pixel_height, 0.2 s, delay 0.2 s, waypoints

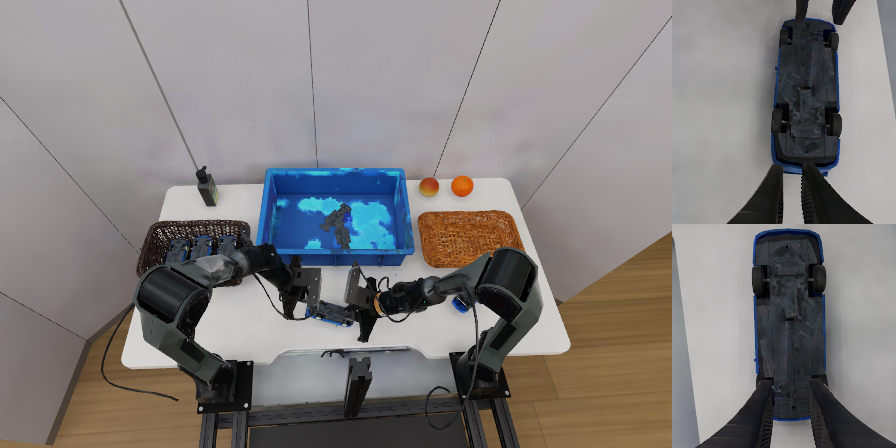R 40 956 346, -57 81 14, 18 -5 98, 20. L -75 926 377, 41 91 -4, -7 -1 -100, 10. Camera 1018, 0 84 55, 100 0 0

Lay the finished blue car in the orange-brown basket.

R341306088498501475534 L309258159500437500520
